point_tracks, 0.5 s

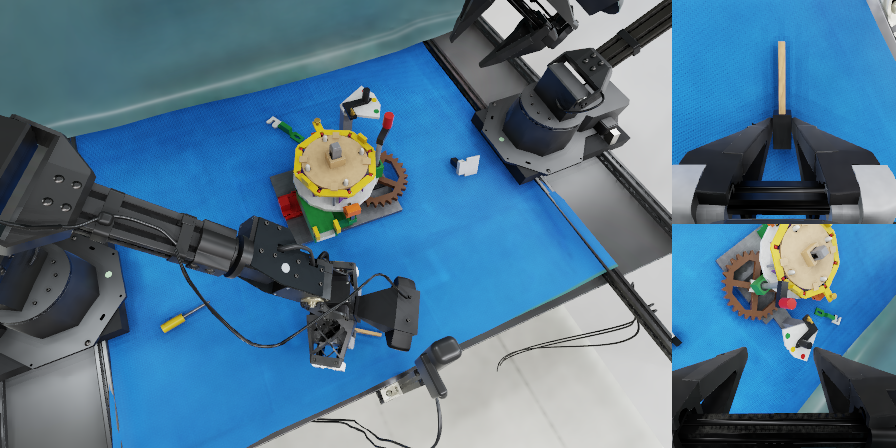R 193 -248 525, -57 53 63, -81 -47 -35, 52. L 14 167 614, 19 48 86, -17 87 -46, 13. Camera 646, 2 -46 -89
0: (556.1, -37.8, 0.450)
1: (492.3, 61.3, 0.538)
2: (456.8, 28.4, 0.512)
10: (329.5, 304.8, 0.512)
11: (343.1, 337.1, 0.607)
12: (346.2, 316.9, 0.622)

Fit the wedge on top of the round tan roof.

0: (556.1, -37.7, 0.450)
1: (492.5, 61.5, 0.538)
2: (456.5, 28.1, 0.512)
10: (331.8, 302.3, 0.501)
11: (348.3, 331.6, 0.598)
12: (350.2, 319.1, 0.607)
